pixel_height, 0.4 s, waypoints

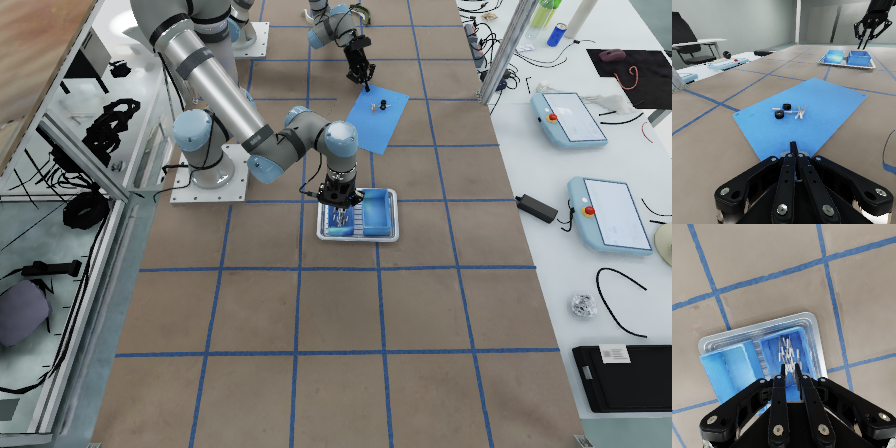R 16 912 559, 0 100 0, -97 0 26, 18. L 127 977 1155, 36 56 -75, -90 0 -43, 0. Camera 993, 0 88 48, 100 0 0

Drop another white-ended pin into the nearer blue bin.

R360193080500459501499 L367089016500500501500
